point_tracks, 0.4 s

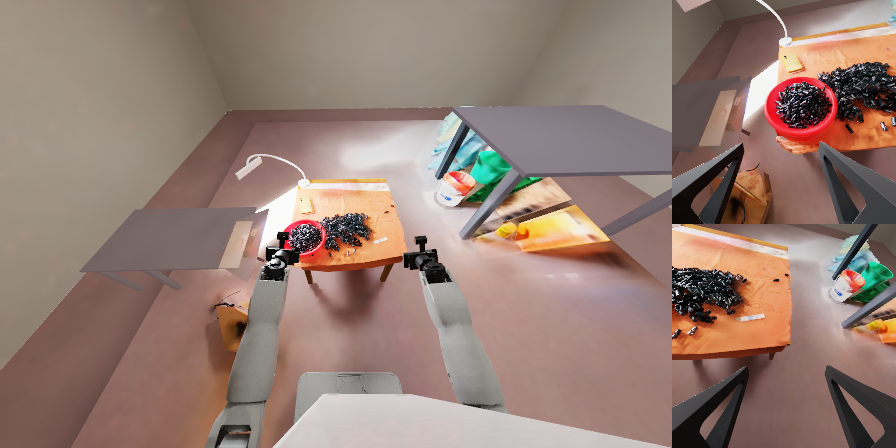R 357 134 844, 10 -19 98, 98 -13 -13, 89. L -225 110 836, -9 -25 96, 99 9 11, 89. Base. Camera 938, 0 -64 -77
0: (425.2, 264.4, 0.727)
1: (403.1, 255.1, 0.851)
2: (428.2, 252.5, 0.837)
10: (280.2, 260.5, 0.721)
11: (298.0, 249.6, 0.843)
12: (272.9, 247.8, 0.830)
base: (0.000, 0.000, 0.000)

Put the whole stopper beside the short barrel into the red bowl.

base: (0.018, 0.006, 0.000)
